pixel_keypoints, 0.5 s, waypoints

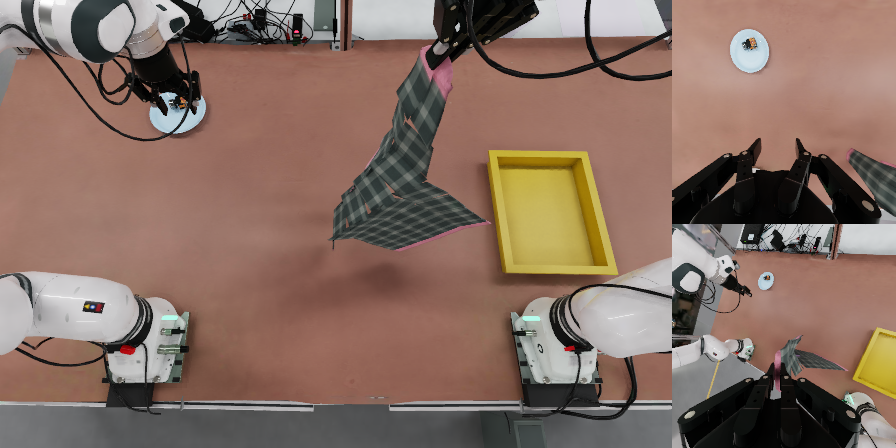R 123 -197 432, -39 28 88, 87 -19 45, 12. L -344 -252 814, -2 39 92, 100 -5 4, 59. Camera 1038, -1 -36 -93

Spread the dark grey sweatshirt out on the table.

R618145496532271481545273476 L348317539385369534352371536
